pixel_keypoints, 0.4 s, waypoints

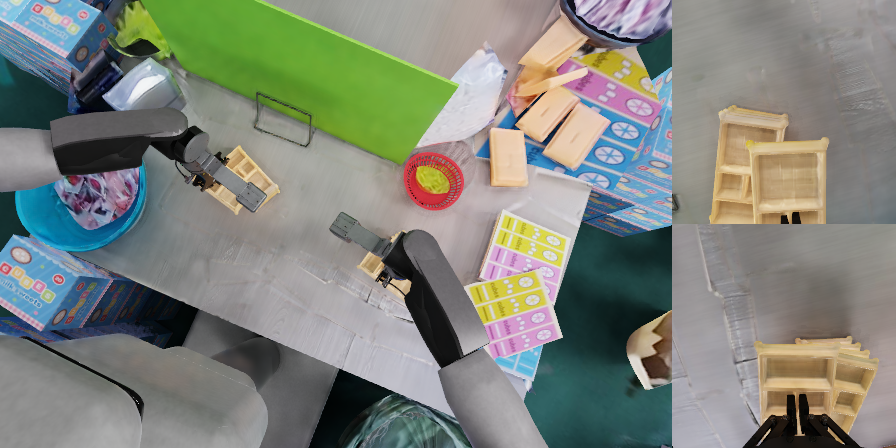R 113 94 970, 0 17 99, 60 -79 13, 2. L -260 -99 1006, -1 16 99, -59 79 -13, 2. Camera 1071, 0 -17 -99

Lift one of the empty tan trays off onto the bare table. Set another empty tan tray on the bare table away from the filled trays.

R527587545523595540526586539 L346448541362472536364462535
